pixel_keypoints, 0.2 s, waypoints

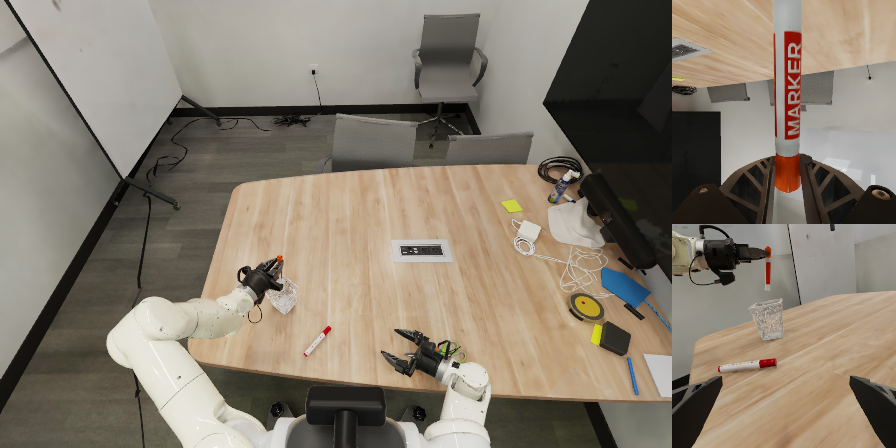R 180 386 1116, -84 -31 45, 54 -50 67, 89. L -191 121 1155, 46 -55 69, -89 -34 32, 16. Camera 1196, -2 -66 -75

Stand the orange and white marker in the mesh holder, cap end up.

L421592507441555504446558509
